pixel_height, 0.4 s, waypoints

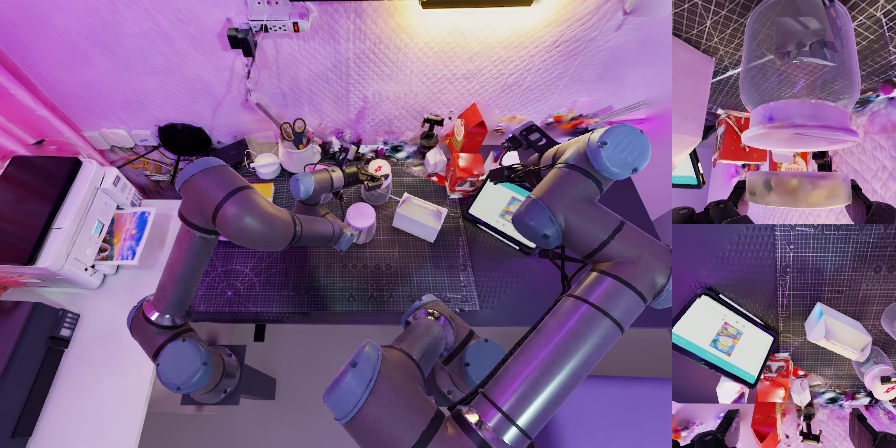R 389 654 467, 2 87 48, -100 1 3, 87. L 125 935 720, 82 33 47, -50 0 87, 77. Camera 1090, -2 88 48, 100 2 0

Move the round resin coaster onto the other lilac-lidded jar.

L372192150500500500486
